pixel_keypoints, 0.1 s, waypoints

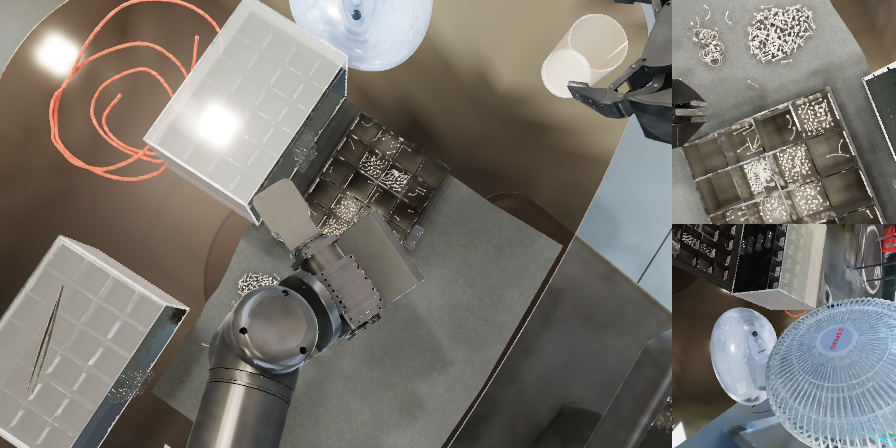R 252 -193 783, -74 -28 61, 42 -90 11, 105. L 5 94 922, 0 16 99, 83 -55 9, 4. Camera 976, 0 -16 -99

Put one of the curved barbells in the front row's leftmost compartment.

R855247499 L522585507526591506513604506
